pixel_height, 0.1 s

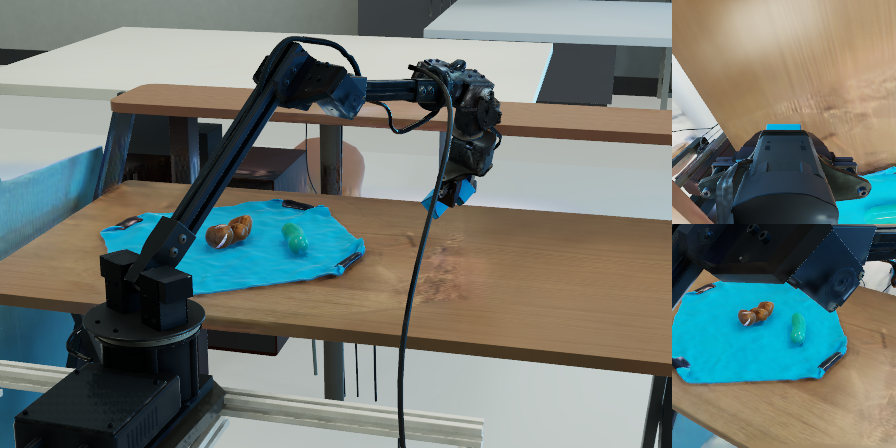R 149 383 1255, -5 90 43, -56 34 -76, 30. Camera 453, 0 32 95, 100 0 0

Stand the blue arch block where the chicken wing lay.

R453190067508511514481
